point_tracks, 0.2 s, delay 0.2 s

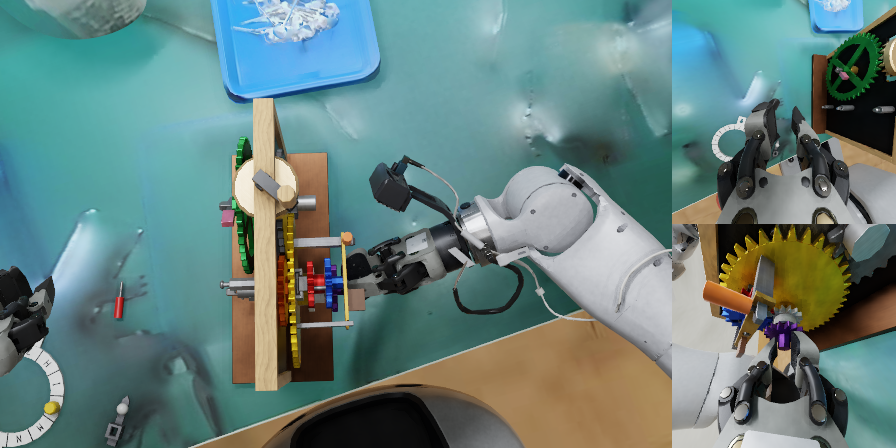R 15 73 819, -92 38 13, -3 -38 92, 18. L -310 68 714, 18 -48 86, 97 -7 -24, 15. Camera 946, 0 -18 -98
0: (443.9, 248.1, 0.804)
1: (349.8, 293.2, 0.802)
2: (348.4, 278.4, 0.836)
10: (-37.6, 366.8, 0.611)
11: (51.4, 289.1, 0.710)
12: (22.1, 290.8, 0.718)

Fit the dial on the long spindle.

0: (436.0, 247.7, 0.804)
1: (341.8, 292.1, 0.803)
2: (340.8, 278.8, 0.835)
10: (-37.7, 366.7, 0.611)
11: (51.4, 289.0, 0.710)
12: (21.8, 290.7, 0.718)
